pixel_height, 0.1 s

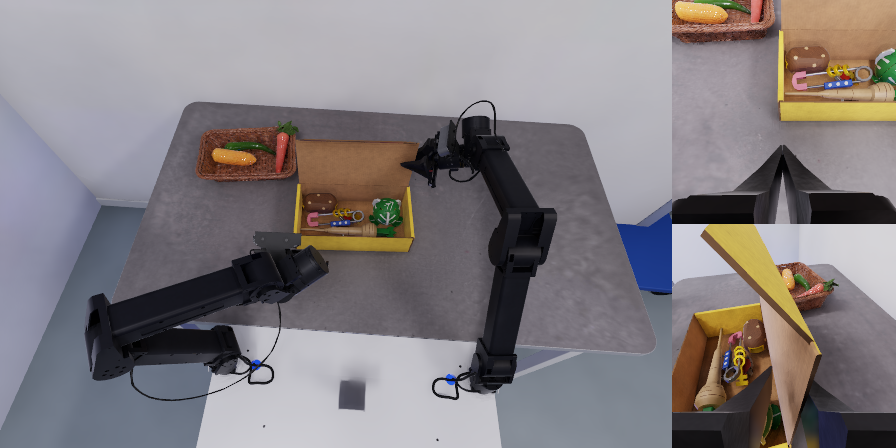R 194 772 640, -89 40 21, 24 4 97, 19. L -90 791 379, 0 71 70, 100 1 -1, 0. Camera 957, 1 86 50, 100 -2 0

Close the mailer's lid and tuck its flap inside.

R406165190519492500492 L297254168502500500500
